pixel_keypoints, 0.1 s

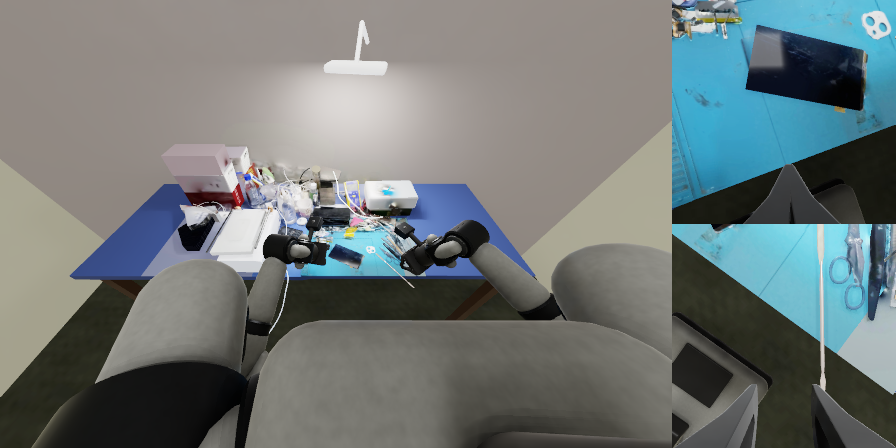R 223 126 643, -23 41 88, 81 -42 41, 27. L -46 102 687, 36 19 92, 92 8 -37, 0. Base. Camera 698, 0 -70 -72

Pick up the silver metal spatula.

R594543500566563503573555497 L469541500489545500484544500 B510497503
